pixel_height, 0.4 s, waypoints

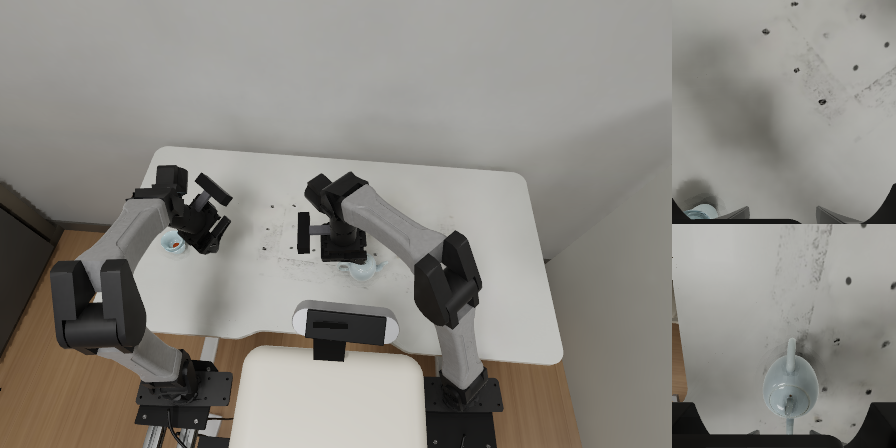R 82 816 390, 4 100 -3, -3 3 100, 43. L -300 842 426, 29 91 29, 74 -2 -67, 58. Camera 954, 2 87 50, 100 -3 0

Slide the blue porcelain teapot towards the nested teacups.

R415255156501500503499 L260246122511537487499
